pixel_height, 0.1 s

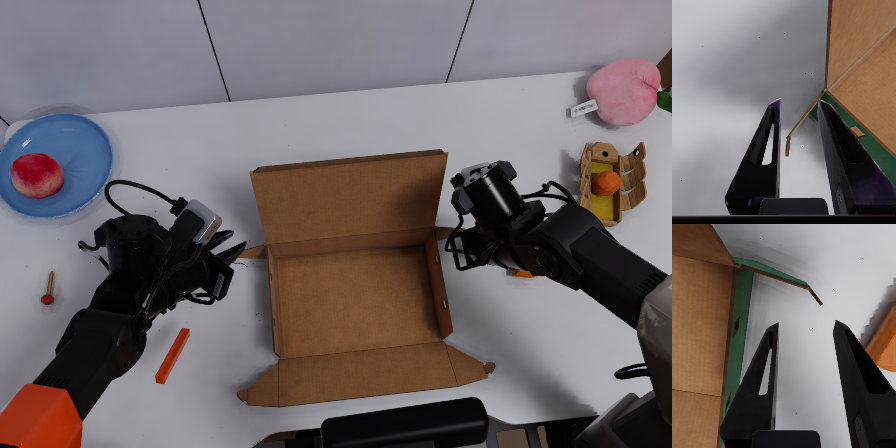R 201 766 254, -10 93 35, 96 -1 28, 33. L -145 743 244, 51 62 60, 79 -6 -61, 23. Camera 870, 0 94 34, 100 0 0

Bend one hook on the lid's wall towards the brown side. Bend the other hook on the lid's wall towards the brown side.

R474237111503501501501 L231248122476477507506
